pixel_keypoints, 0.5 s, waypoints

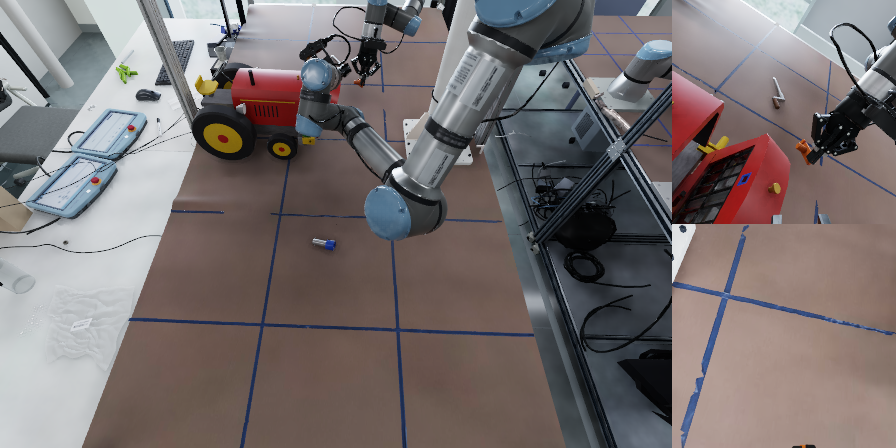R 113 -601 1456, -16 85 50, -97 -4 -24, 5. L -2 -483 1148, 16 -34 93, 86 -41 -30, 27. Camera 1009, 0 -56 -83

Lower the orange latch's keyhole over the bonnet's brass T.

R536230487527276466526274462 L504233537514244542503264538
